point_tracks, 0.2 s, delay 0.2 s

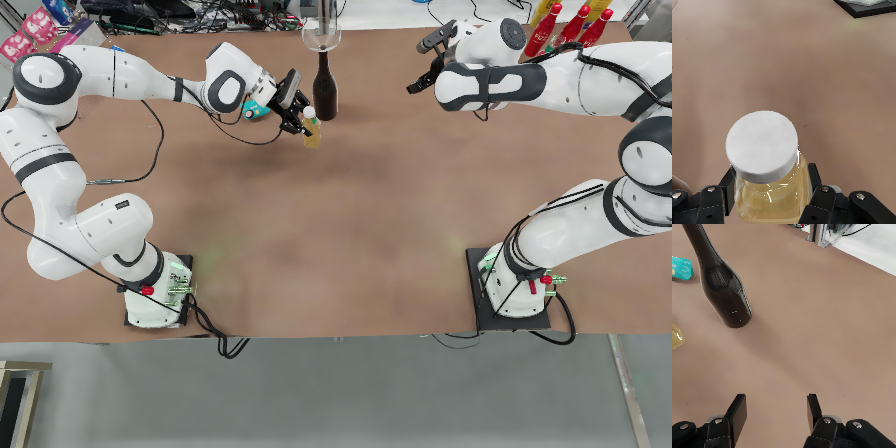R 238 -404 1114, -34 -5 94, 75 -61 24, 56. L -78 -313 1228, 71 44 56, -26 89 -36, 58. Camera 1158, -1 -37 -93
0: (443.3, 70.6, 1.002)
1: (408.9, 91.0, 1.105)
2: (427.4, 77.2, 1.124)
10: (281.9, 102.8, 1.161)
11: (308.0, 135.8, 1.213)
12: (315.0, 116.1, 1.242)

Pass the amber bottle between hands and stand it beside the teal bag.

0: (467.9, 62.5, 0.997)
1: (431.5, 82.0, 1.102)
2: (451.2, 69.4, 1.119)
10: (275.7, 98.7, 1.172)
11: (304.4, 125.4, 1.233)
12: (307.3, 115.8, 1.247)
